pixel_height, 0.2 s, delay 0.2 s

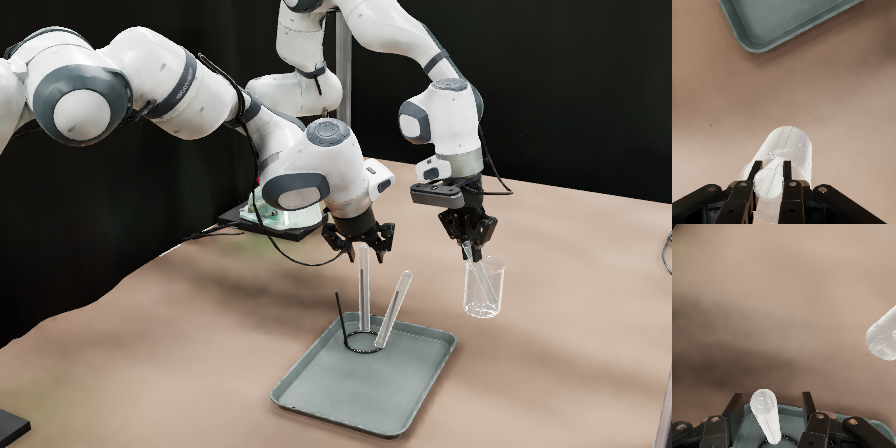R 60 609 1309, 22 85 48, 96 -10 -25, 52. L 276 624 1351, 18 98 -4, -65 15 75, 21. Camera 767, 0 38 92, 100 0 0

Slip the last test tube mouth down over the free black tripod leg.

R362235214512504507499 L469217223500500500479
